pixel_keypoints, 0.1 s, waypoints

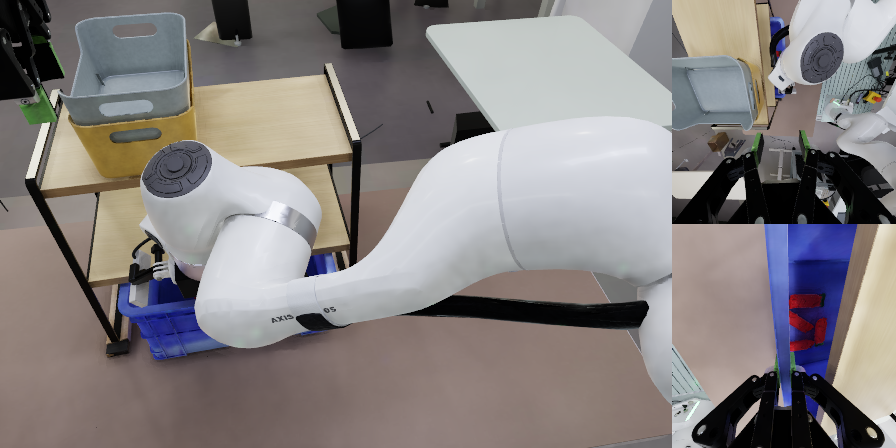R -156 121 807, -5 50 86, -19 -85 48, 15. L -269 -123 494, -2 62 78, 20 77 -61, 60. Camera 806, 0 -69 -73

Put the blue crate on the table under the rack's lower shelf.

R385566500398625505396607496 L149123500206341503217266497
